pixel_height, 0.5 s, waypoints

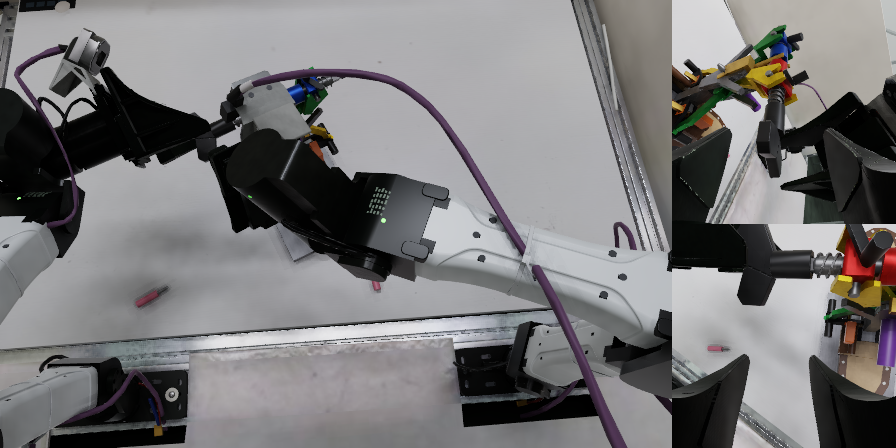R -117 558 253, -59 50 63, 79 23 56, 50. L -172 535 314, 89 0 45, 18 -91 -37, 79. Camera 804, -1 94 33, 100 1 0

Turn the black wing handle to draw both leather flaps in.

R246181246500500500501 L200129266496500499501
